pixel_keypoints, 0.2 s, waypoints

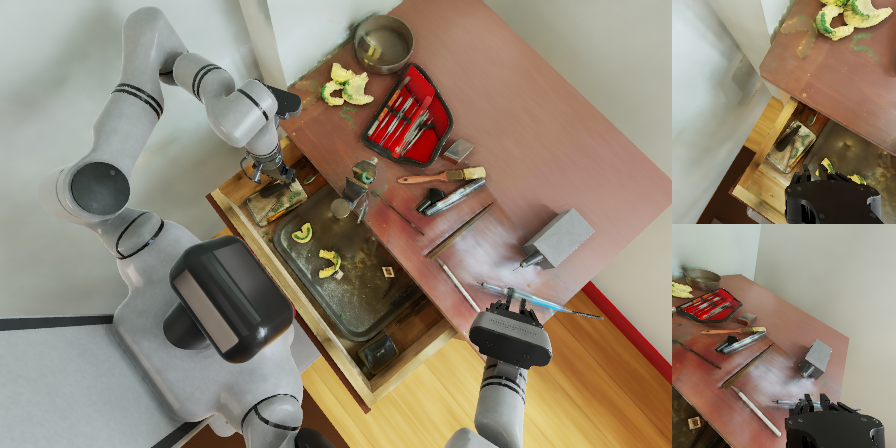R 320 145 696, 45 -44 78, 89 23 -38, 18. L -129 -104 853, -3 17 99, 94 34 -3, 20. Camera 842, 0 -21 -98

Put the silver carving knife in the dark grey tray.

R670678504663614513682618515 L434402500451435500432424500
